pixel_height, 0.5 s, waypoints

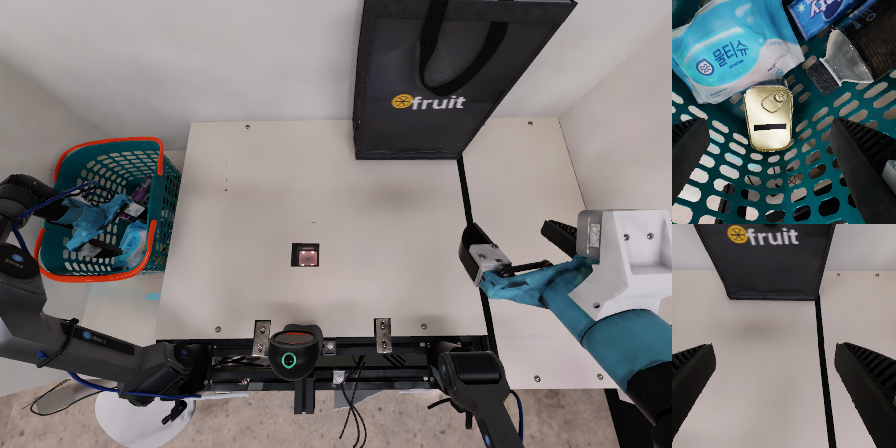R 237 347 97, -3 65 76, 100 0 5, 93. L -546 688 184, 16 99 -4, 65 -7 76, 93. Camera 812, 0 95 30, 100 0 0

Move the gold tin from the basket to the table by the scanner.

L142239100494499493500
